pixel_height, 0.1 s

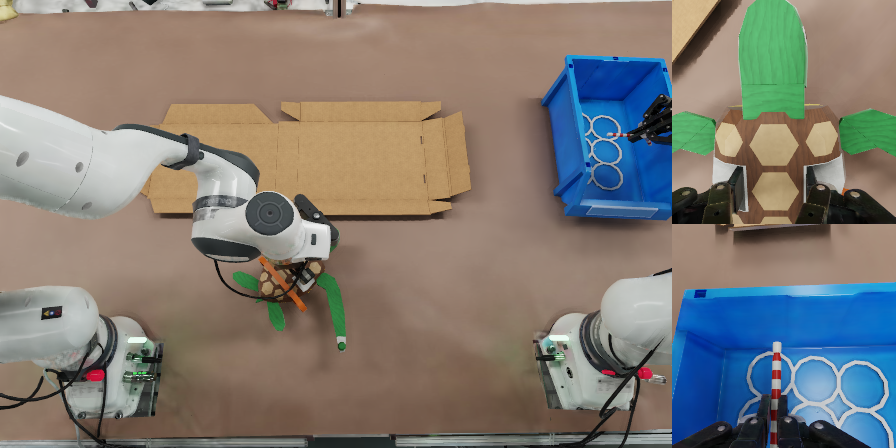R 694 881 555, -49 87 0, 5 3 100, 7. L -99 957 259, 0 100 0, 68 0 -73, 47. Camera 1036, 0 93 36, 100 0 0

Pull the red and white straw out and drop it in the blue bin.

R622141110503501501493 L293267080500500500460
